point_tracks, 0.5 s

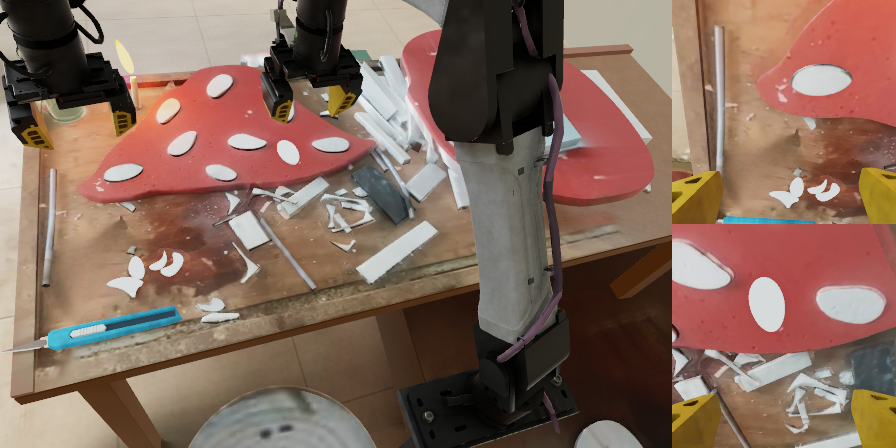R -39 -159 667, -15 61 78, 91 -22 34, 69. L -308 -111 575, -15 60 79, 88 -28 37, 70. Camera 558, 15 -59 -79
0: (318.6, 32.6, 0.573)
1: (278.5, 115.4, 0.652)
2: (337.4, 106.8, 0.682)
10: (50.2, 44.3, 0.480)
11: (121.9, 125.4, 0.592)
12: (41.6, 140.7, 0.558)

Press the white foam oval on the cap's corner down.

done
